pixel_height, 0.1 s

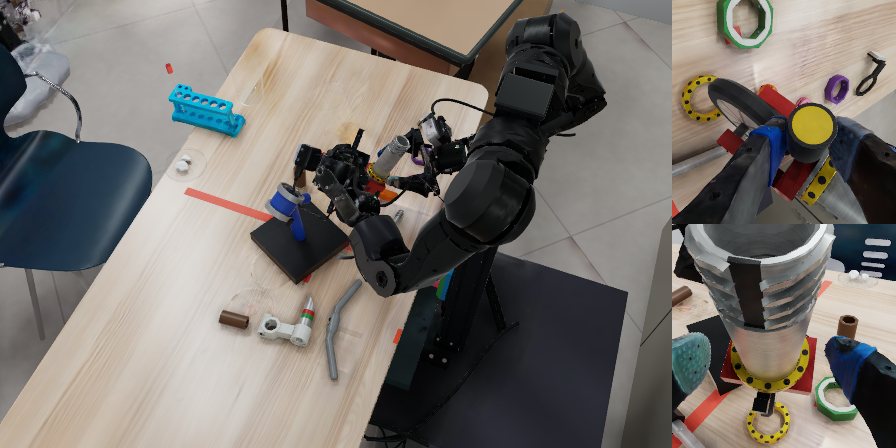R 95 1094 866, -98 4 -17, -17 4 98, 64. L 35 1104 865, 19 76 63, 36 -65 67, 22. Camera 1240, 0 83 56, 100 0 0

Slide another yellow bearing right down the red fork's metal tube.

R386167146500500499501 L354171136500500500478
